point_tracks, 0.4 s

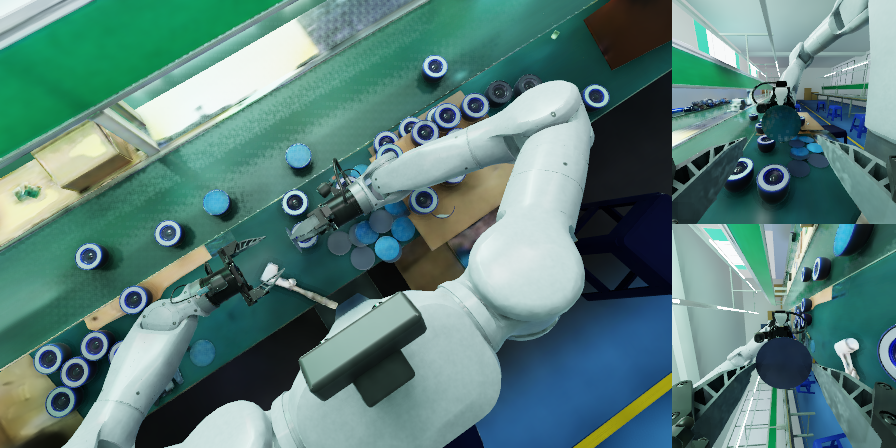R -86 30 746, -84 54 -1, 8 13 99, 65. L -143 70 746, 84 -54 10, 55 82 -15, 82. Camera 908, -1 -17 -99
0: (342.9, 208.2, 0.747)
1: (294.0, 235.4, 0.704)
2: (301.1, 238.8, 0.788)
10: (225.3, 285.1, 0.734)
11: (283.8, 274.6, 0.738)
12: (260.1, 236.4, 0.753)

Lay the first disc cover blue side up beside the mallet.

0: (340.6, 210.4, 0.753)
1: (292.8, 237.4, 0.708)
2: (298.3, 241.0, 0.786)
10: (231.8, 280.5, 0.735)
11: (290.3, 270.1, 0.738)
12: (266.4, 231.8, 0.753)
